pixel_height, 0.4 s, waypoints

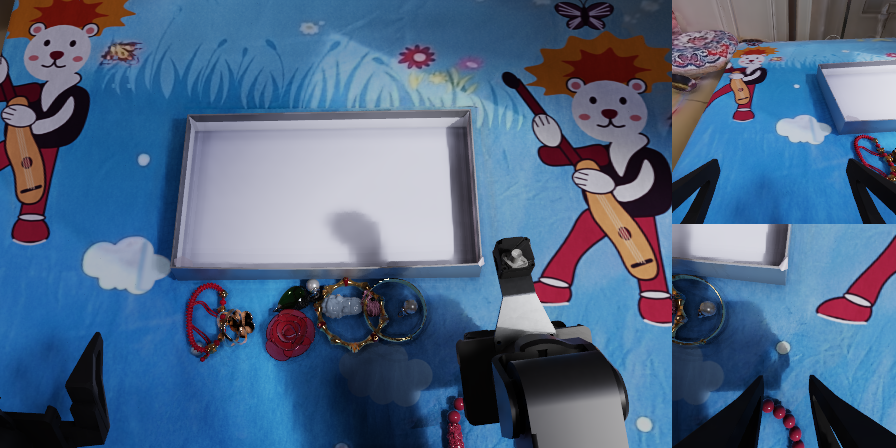R 114 642 170, -4 91 42, 99 -1 12, 35. L -288 592 172, 4 35 93, 100 3 -5, 99. Camera 681, -5 90 43, 100 5 0

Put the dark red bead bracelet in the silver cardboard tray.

R463426036501492500501 L036345089500500500499
